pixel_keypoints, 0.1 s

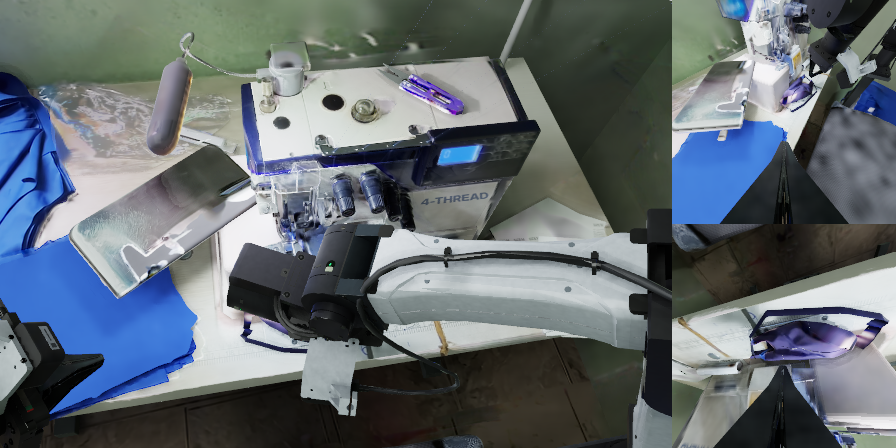R 3 111 677, 1 18 98, -100 -9 3, 0. L -248 140 549, 64 -21 74, 64 68 -36, 0. Camera 709, 8 -52 -85

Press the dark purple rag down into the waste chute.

R486633503500629503484629504 L128794499
